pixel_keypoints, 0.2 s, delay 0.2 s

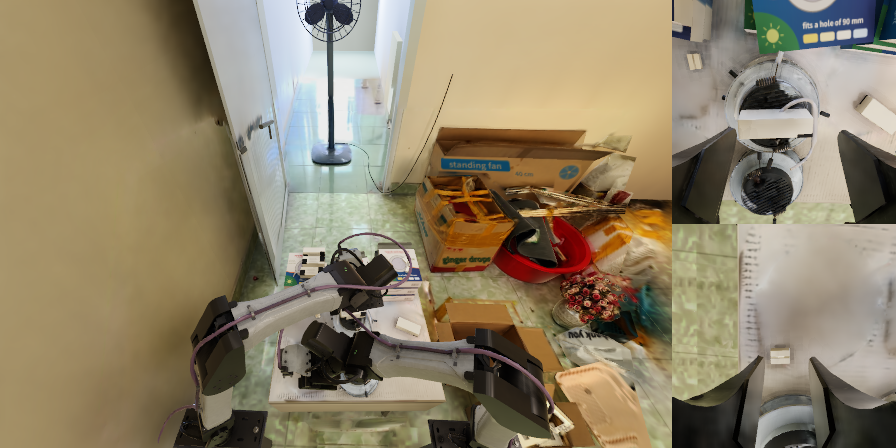R -51 398 695, -58 57 59, -7 -75 66, 36. L 53 220 740, 3 19 98, 98 -18 1, 85. Camera 837, 0 -69 -72

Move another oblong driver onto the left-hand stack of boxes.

R507708499480744499480708498 L520625501536613503497623499
